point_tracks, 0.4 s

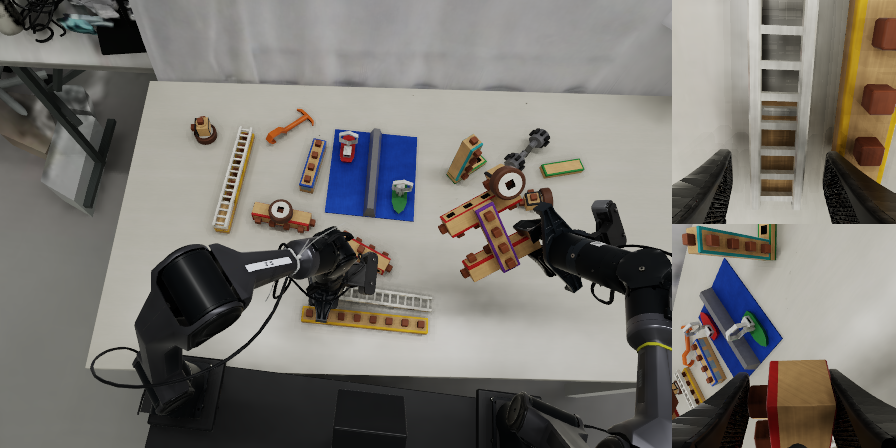R 328 23 793, -33 -22 92, 47 80 36, 43. L -22 129 939, -8 38 92, -13 91 -39, 52. Camera 950, 2 -39 -92
0: (585.7, 257.5, 0.683)
1: (521.9, 222.8, 0.782)
2: (533.9, 251.9, 0.804)
10: (329.3, 270.8, 0.828)
11: (322.7, 305.4, 0.925)
12: (327.6, 270.9, 0.953)

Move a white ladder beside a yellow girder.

0: (585.6, 257.6, 0.683)
1: (526.0, 233.0, 0.790)
2: (529.8, 242.3, 0.797)
10: (328.3, 272.2, 0.841)
11: (321.9, 306.3, 0.937)
12: (326.5, 272.3, 0.965)
